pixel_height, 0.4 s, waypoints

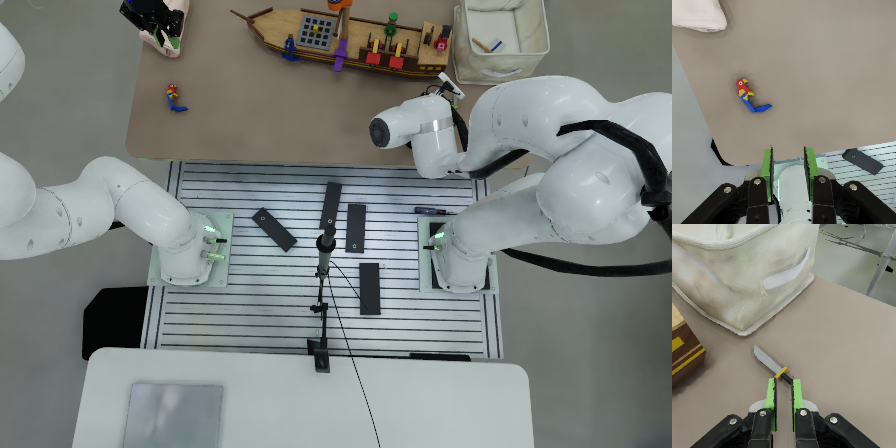R 336 948 589, 68 50 53, 62 0 -79, 15. L -389 751 638, 0 100 0, 98 0 -20, 30. Camera 1003, 1 97 25, 100 -1 0

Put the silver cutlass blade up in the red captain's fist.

R450107053500500500503 L168040252500500500499
